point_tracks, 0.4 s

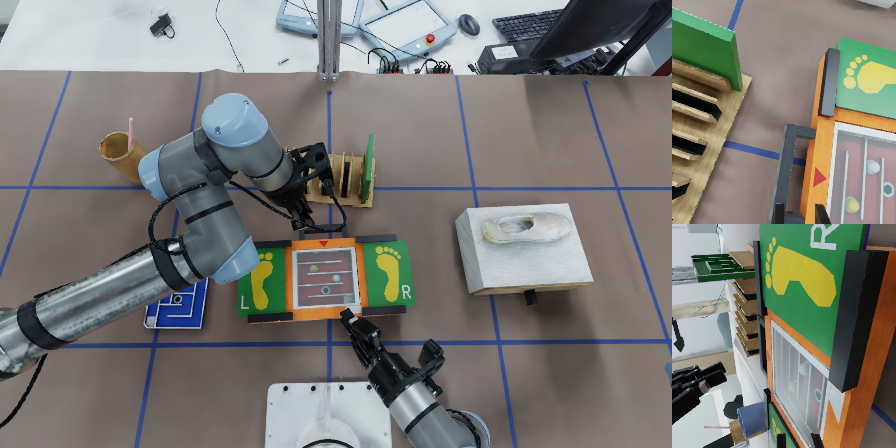R 23 192 682, -54 -58 61, 0 73 69, 22. L -61 -16 725, 26 41 87, 23 85 -47, 27. Camera 820, 2 -35 -94
0: (384.9, 368.1, 0.608)
1: (347.8, 313.0, 0.667)
2: (347.4, 324.0, 0.696)
10: (286.0, 188.8, 0.620)
11: (309.9, 225.9, 0.714)
12: (305.7, 207.6, 0.736)

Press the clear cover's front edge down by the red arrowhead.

0: (385.0, 368.1, 0.608)
1: (347.9, 312.9, 0.667)
2: (347.5, 324.0, 0.696)
10: (302.8, 197.2, 0.637)
11: (321.7, 238.2, 0.722)
12: (307.0, 227.0, 0.745)
